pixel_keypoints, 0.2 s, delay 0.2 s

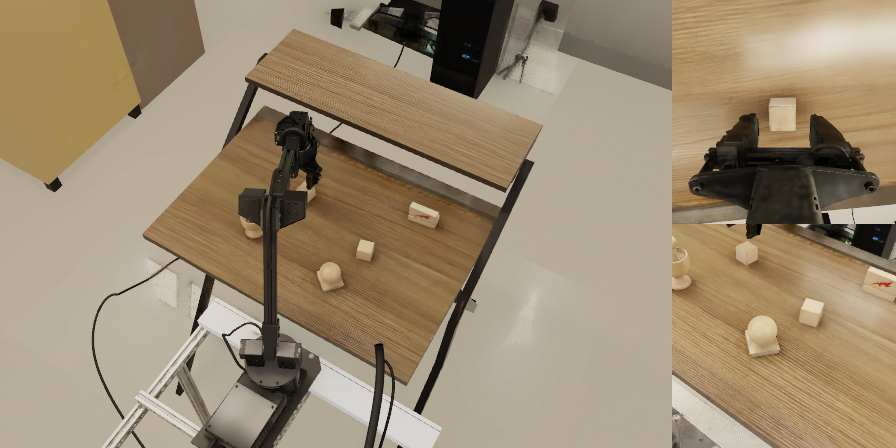R -72 -100 1339, -1 59 81, -78 -51 37, 45. Camera 1102, 0 -58 -81

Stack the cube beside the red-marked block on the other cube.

R468378513483448511458424513
